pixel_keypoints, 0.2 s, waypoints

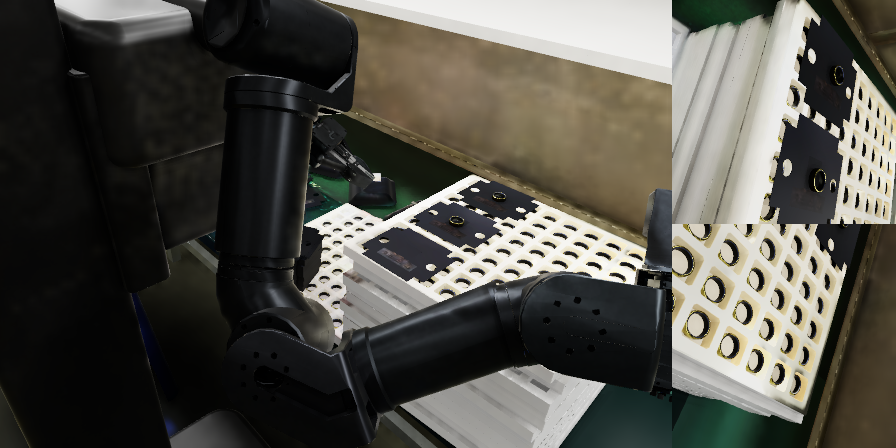R 338 102 661, 27 6 96, 94 20 -27, 107. L 49 -81 985, 75 66 3, -41 50 -76, 0. Camera 707, 0 -84 -54

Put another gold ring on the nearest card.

L468374521516443524520436524
